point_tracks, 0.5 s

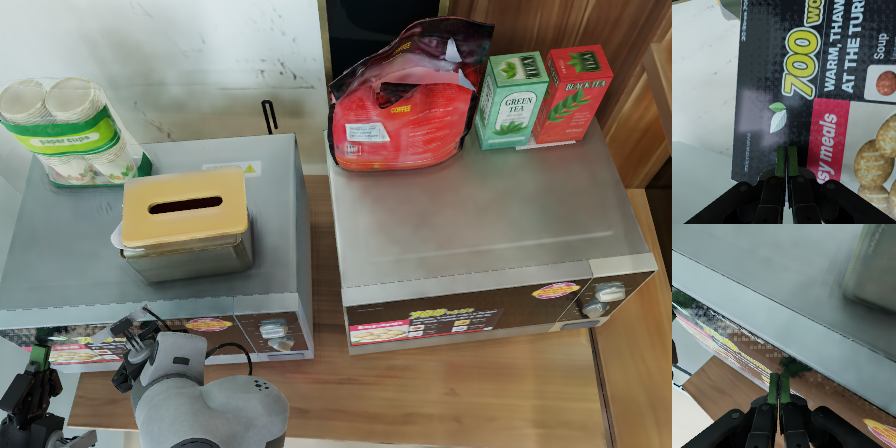R -303 188 925, -44 -22 87, 80 -54 26, 0. L -489 214 956, 21 -98 -1, 15 2 99, 0. Camera 1122, -6 -48 -88
0: (159.6, 374.9, 0.820)
1: (141.3, 345.1, 0.922)
2: (152.4, 337.6, 0.927)
10: (26.3, 424.1, 0.957)
11: (44.8, 352.3, 0.965)
12: (36.9, 354.7, 0.946)

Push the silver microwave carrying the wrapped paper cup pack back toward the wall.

0: (170.7, 352.6, 0.832)
1: (155.2, 322.1, 0.936)
2: (166.3, 315.1, 0.940)
10: (35.5, 393.5, 0.975)
11: (55.4, 323.3, 0.988)
12: (47.8, 324.7, 0.968)
